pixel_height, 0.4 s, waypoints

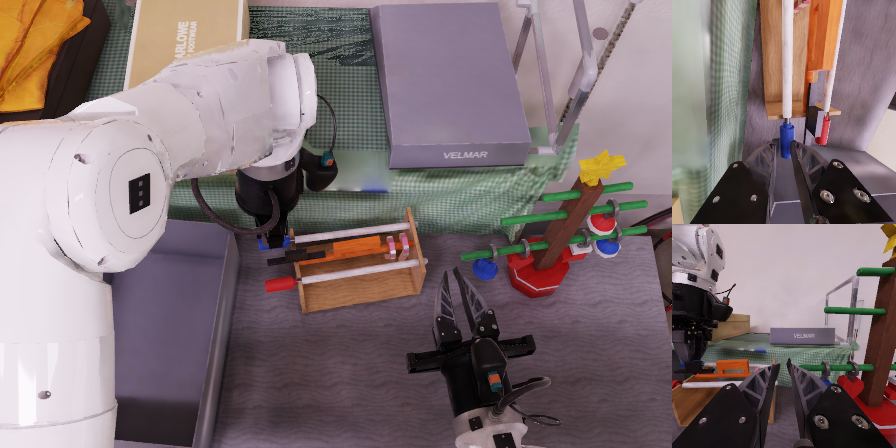R 140 845 331, -16 3 99, 99 2 16, 16. L -89 880 411, -5 98 -21, 18 -20 -96, 16. Camera 876, 0 90 44, 100 0 0

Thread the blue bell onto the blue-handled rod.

R482289014504500499504 L257240000500500500484
